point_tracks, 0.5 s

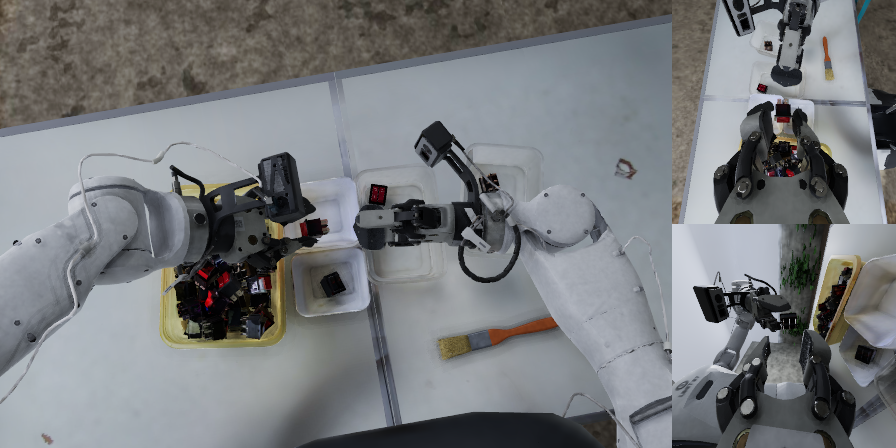R 33 -1 920, -100 -1 -4, -4 19 98, 42. L -40 5 900, 79 -1 62, 21 95 -25, 23. Camera 1078, 0 -22 -97
0: (455.9, 224.1, 0.925)
1: (363.9, 218.5, 0.890)
2: (360.0, 227.6, 0.951)
10: (217.2, 229.8, 0.826)
11: (306.8, 244.9, 0.895)
12: (299.9, 211.7, 0.905)

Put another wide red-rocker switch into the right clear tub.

0: (449.6, 224.4, 0.931)
1: (359.4, 218.3, 0.890)
2: (353.8, 228.2, 0.951)
10: (219.6, 220.4, 0.825)
11: (308.3, 231.9, 0.894)
12: (304.5, 209.3, 0.901)
